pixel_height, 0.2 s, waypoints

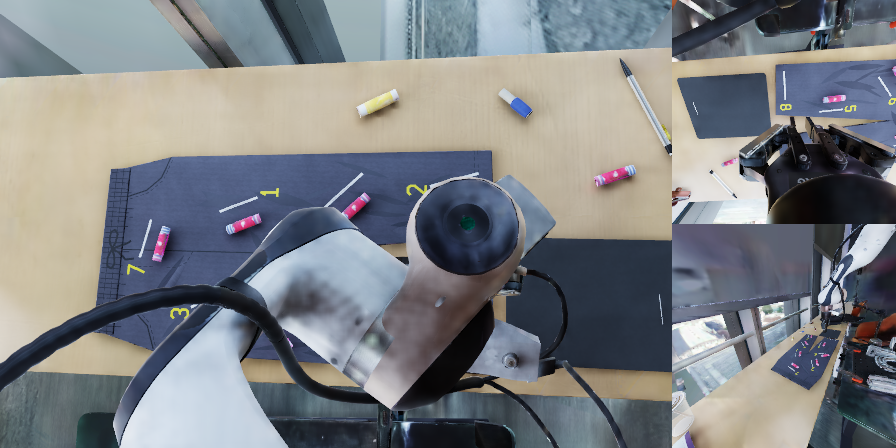R 12 762 64, -1 100 -3, -100 -1 10, 20. Camera 850, -17 97 18, 99 17 0

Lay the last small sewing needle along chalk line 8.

R543290078496496498501
